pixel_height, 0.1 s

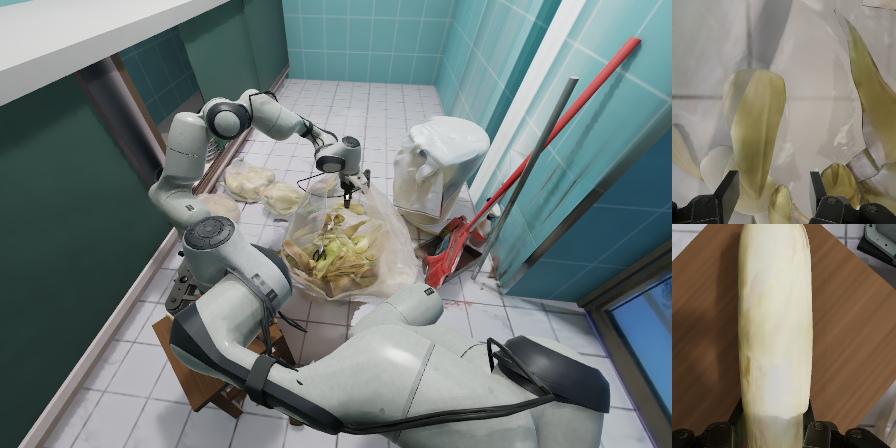R -251 636 265, -20 98 6, 7 -4 100, 40. L 57 879 938, 0 99 11, -12 11 -99, 54. Camera 983, 0 74 67, 100 0 0

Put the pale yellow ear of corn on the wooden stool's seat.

R228324332496500507461 L348202103502502498499
